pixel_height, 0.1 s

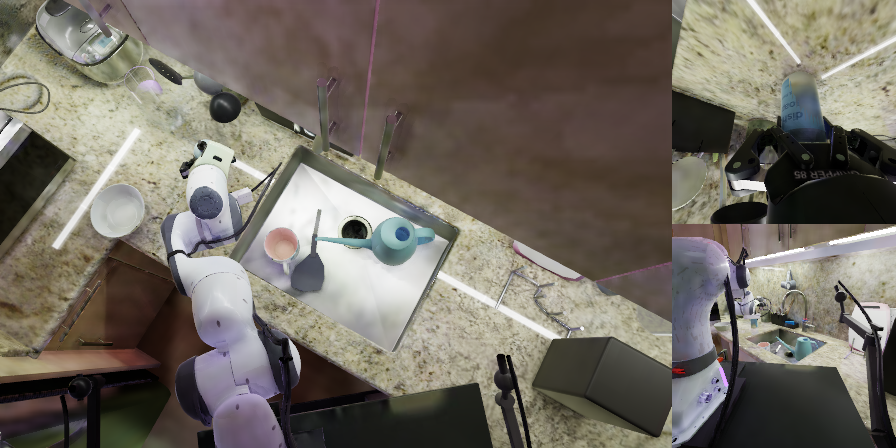R -347 1293 499, -21 76 61, -94 1 -33, 66. Camera 1372, 0 97 23, 100 0 0

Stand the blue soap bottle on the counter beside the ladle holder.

R209155079500500500466
